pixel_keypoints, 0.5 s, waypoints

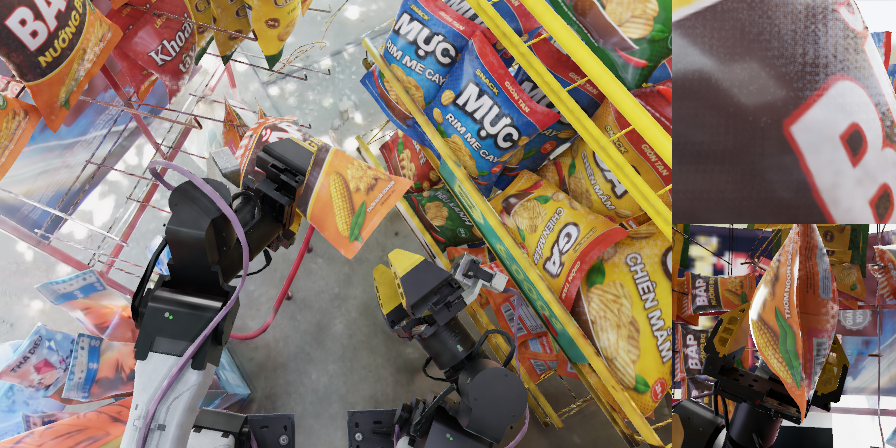R 66 54 586, -60 -78 16, -10 26 96, 94. L -43 -59 607, 54 -61 59, 17 -60 -78, 88. Camera 1427, 2 -34 -94

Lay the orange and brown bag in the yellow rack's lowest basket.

R596615536544487537529519523 L406518500472389503462470497
